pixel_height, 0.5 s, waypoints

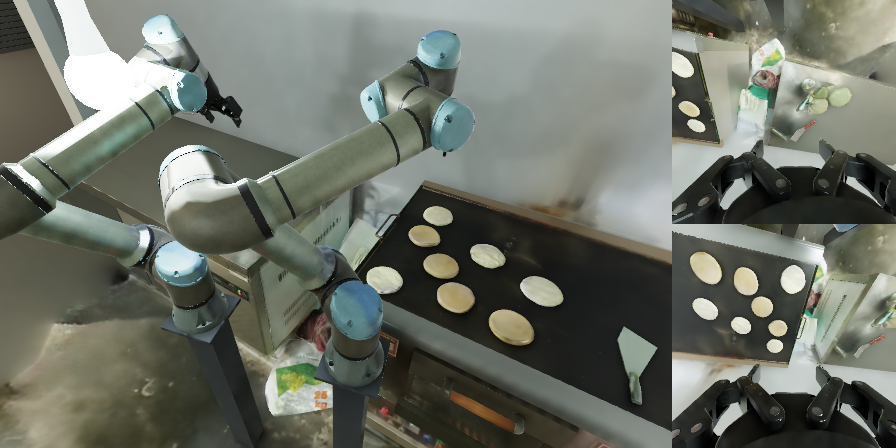R 235 420 831, 16 87 47, -93 -3 38, 87. L -327 423 1002, 18 87 46, -95 2 32, 88. Camera 957, 0 63 78, 100 0 0

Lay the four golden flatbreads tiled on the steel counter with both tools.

R476163500509560532500
